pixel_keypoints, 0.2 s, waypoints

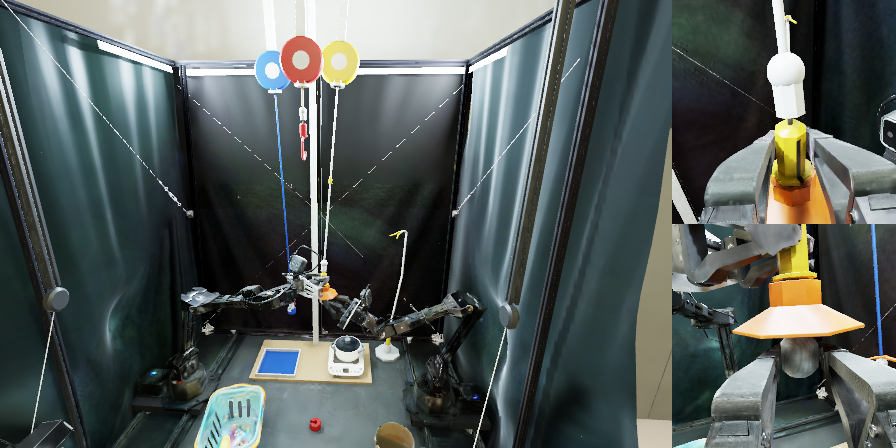R -34 273 1167, -84 -50 20, 36 -24 90, 29. L -42 190 1148, 70 -22 67, 71 22 -67, 20. Camera 1026, 1 -96 -28

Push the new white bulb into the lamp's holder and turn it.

R519638497490612508492608486 L462599499490581505486579494
